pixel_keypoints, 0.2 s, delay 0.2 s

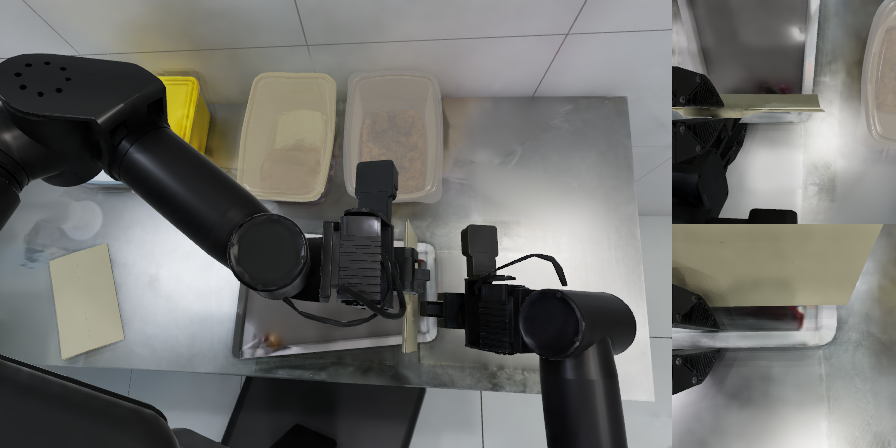R 180 157 822, -15 17 97, 99 7 14, 17. L 109 93 687, 35 24 91, 94 -4 -35, 10. Camera 870, -12 -25 -96

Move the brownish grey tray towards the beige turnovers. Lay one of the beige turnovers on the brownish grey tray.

R626629499593628501603628498 L521574535549591533534590529
